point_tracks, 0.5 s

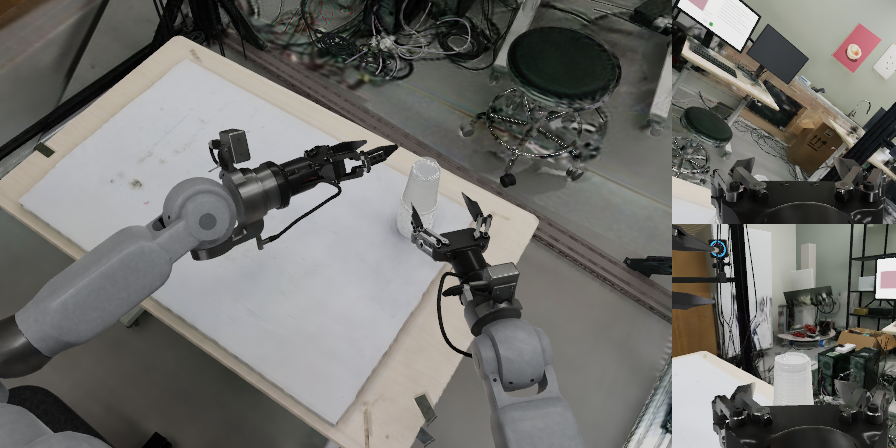R 171 -40 972, -23 -73 64, 97 -20 12, 88. L 65 -121 887, 84 -37 41, 50 19 -85, 88. Camera 1004, 0 -53 -85
0: (464.6, 255.3, 0.895)
1: (407.2, 206.7, 0.965)
2: (468.4, 194.2, 0.978)
10: (311.8, 170.6, 0.838)
11: (399.5, 147.5, 0.842)
12: (360.0, 142.3, 0.933)

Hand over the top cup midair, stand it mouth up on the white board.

0: (462.8, 254.7, 0.902)
1: (406.5, 206.4, 0.973)
2: (467.5, 194.5, 0.986)
10: (309.6, 167.0, 0.830)
11: (397.8, 141.6, 0.831)
12: (358.9, 138.9, 0.924)
